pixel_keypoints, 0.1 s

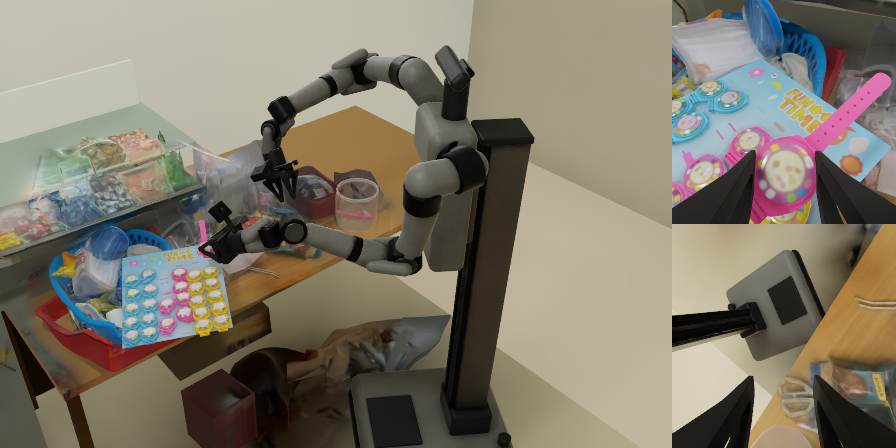R -136 -76 2006, 31 94 16, -84 19 50, 37. L -326 56 1829, -83 10 55, 45 -47 76, 37. Camera 1322, 0 -83 -56

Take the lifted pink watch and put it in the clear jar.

R433398503456454495439463500 L426520520397509519386520524
